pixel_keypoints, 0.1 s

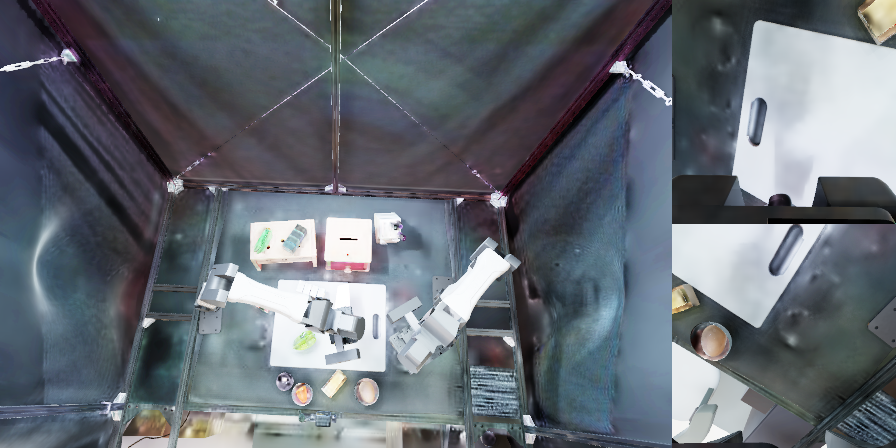R 229 370 1085, -9 47 88, 85 -42 31, 73. L 39 271 1223, 39 34 86, -91 30 29, 14. Camera 1345, 0 -39 -92

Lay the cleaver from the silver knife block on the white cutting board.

R599695500573720501598695499 L499638508506643512512642516
